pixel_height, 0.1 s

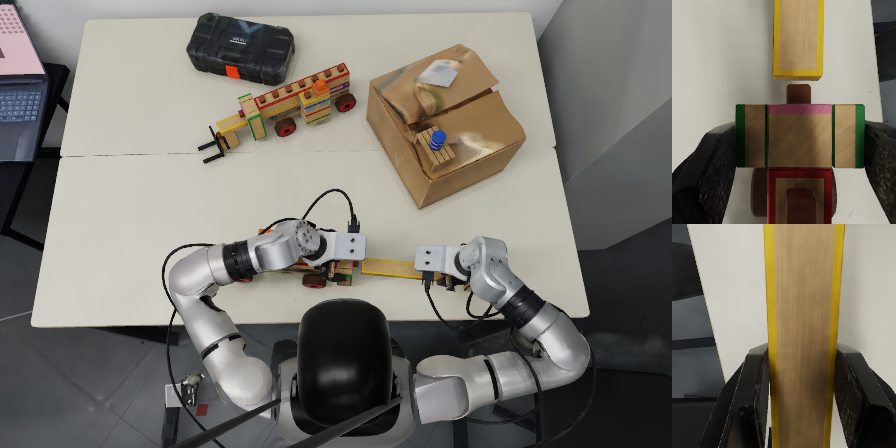R 200 946 212, -26 97 2, 10 0 100, 31. L 7 917 231, 52 86 -4, -8 0 -100, 63. Camera 1034, -1 95 32, 100 1 0

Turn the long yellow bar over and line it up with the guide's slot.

R440273084502499498469 L345261116500500500460
